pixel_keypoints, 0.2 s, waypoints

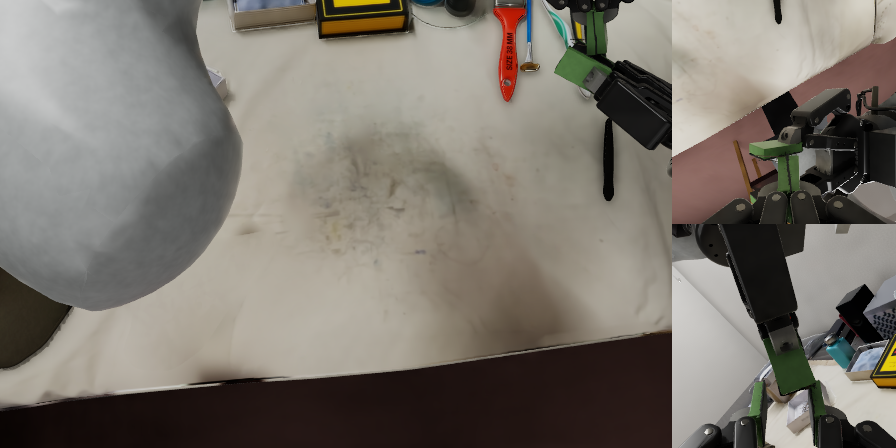R 206 -139 716, -80 -58 11, 37 -34 87, 34. L 220 -159 709, 24 78 58, 92 0 -39, 0. Camera 841, 2 -39 -92

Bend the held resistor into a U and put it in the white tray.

R856384493737268499743257495 L748084501768217502748220500
